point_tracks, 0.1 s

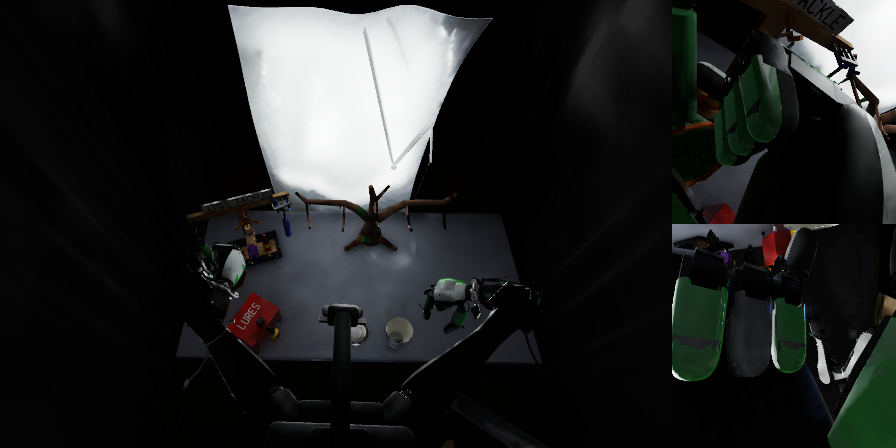R 307 298 1164, -53 85 1, 76 49 -42, 50, tips 37 111 70, 42 35 76, 23 75 5, 37 73 -8, 46 76 -27. L -385 99 1176, -62 -14 77, 64 -65 40, 24, tips 22 -97 81, 22 -46 83, 17 -74 18, 35 -74 8, 51 -73 -3. Camera 1291, 0 -56 -83
0: (458.1, 288.5, 1.163)
1: (426.9, 315.0, 1.179)
2: (447.2, 328.8, 1.149)
3: (0.037, 0.111, 0.070)
4: (0.042, 0.035, 0.076)
5: (0.023, 0.075, 0.005)
6: (0.037, 0.073, -0.008)
7: (0.046, 0.076, -0.027)
10: (226.3, 265.0, 1.084)
11: (216.2, 251.4, 1.185)
12: (205.0, 261.3, 1.167)
13: (0.022, -0.097, 0.081)
14: (0.022, -0.046, 0.083)
15: (0.017, -0.074, 0.018)
16: (0.035, -0.074, 0.008)
17: (0.051, -0.073, -0.003)

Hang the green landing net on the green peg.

0: (458.0, 288.6, 1.163)
1: (426.1, 314.5, 1.180)
2: (448.0, 329.4, 1.148)
3: (0.037, 0.110, 0.070)
10: (223.1, 264.2, 1.103)
11: (209.3, 251.2, 1.195)
12: (203.8, 254.8, 1.186)
